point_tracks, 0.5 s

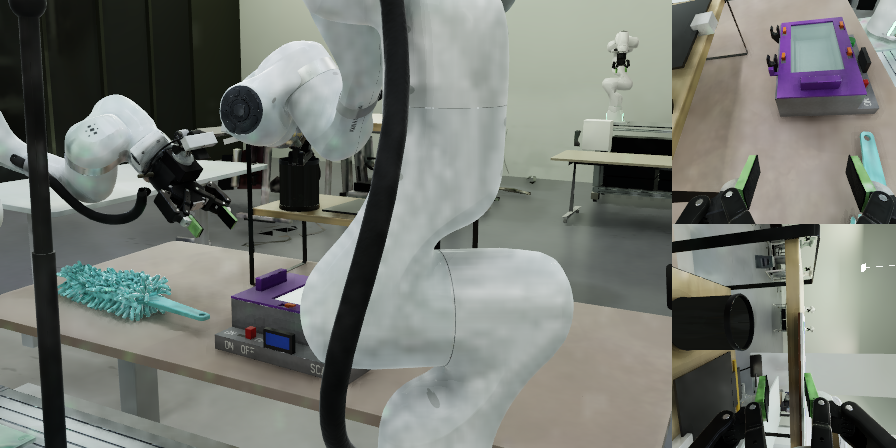R -44 -174 1368, 26 -5 96, 4 -100 -6, 40. L -215 11 1360, 66 70 -28, -54 18 -82, 86. Camera 458, 0 -98 -22
0: (291.2, 123.7, 1.253)
1: (311.4, 145.3, 1.370)
2: (312.7, 112.5, 1.367)
10: (178.2, 185.0, 1.394)
11: (197.5, 235.6, 1.317)
12: (236.7, 224.7, 1.404)

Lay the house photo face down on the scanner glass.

0: (290.4, 117.7, 1.246)
1: (311.0, 137.2, 1.365)
2: (312.0, 103.8, 1.358)
10: (178.2, 185.1, 1.394)
11: (197.5, 235.6, 1.317)
12: (236.8, 224.7, 1.404)
